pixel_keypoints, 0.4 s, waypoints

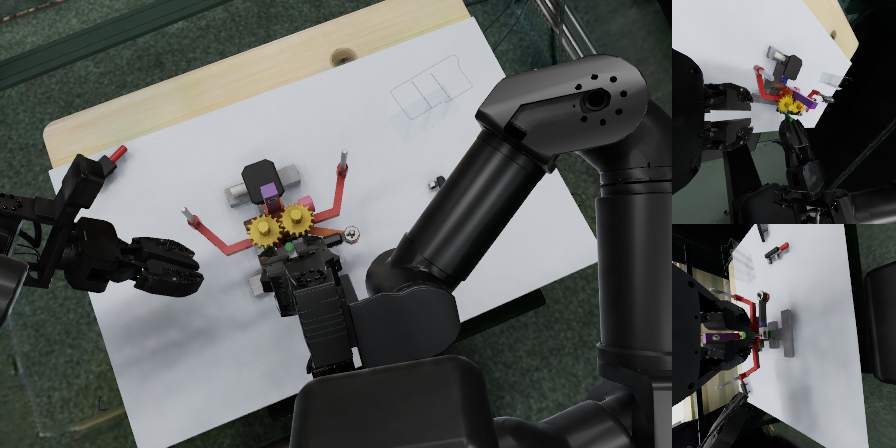R -63 37 911, -19 -24 95, -95 28 -12, 13. L -198 64 897, 78 19 60, 39 60 -70, 14. Camera 1046, 1 -28 -96

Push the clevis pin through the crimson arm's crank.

R465579509460537507447543509 L270548500359584498352556502
